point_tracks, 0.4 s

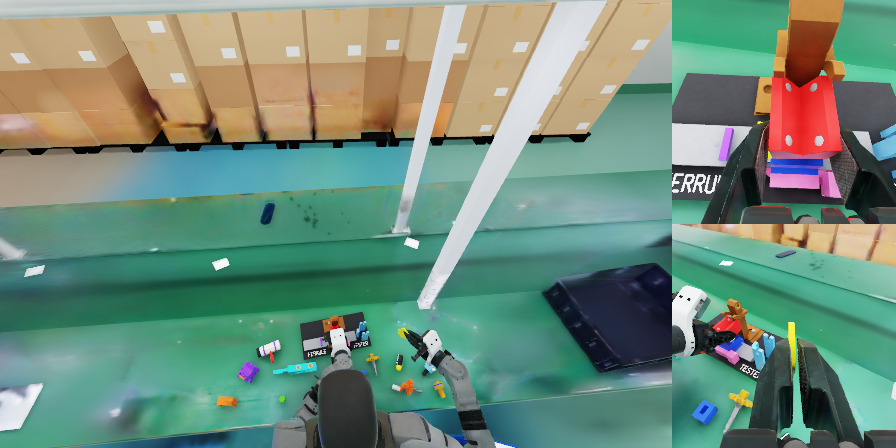R 230 355 885, -61 -39 69, 77 -48 42, 4. L 2 423 1044, -15 -24 96, 98 -19 11, 38. Camera 1129, -1 -66 -75
0: (439.3, 360.6, 0.803)
1: (404.5, 335.8, 0.880)
2: (409.4, 331.1, 0.890)
10: (342.0, 356.8, 0.929)
11: (344.0, 332.8, 1.047)
12: (329.2, 336.3, 1.041)

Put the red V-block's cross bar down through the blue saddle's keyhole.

0: (439.2, 360.6, 0.803)
1: (404.9, 335.4, 0.881)
2: (409.0, 331.4, 0.889)
10: (342.4, 359.6, 0.919)
11: (339.6, 337.2, 1.036)
12: (334.5, 338.2, 1.034)
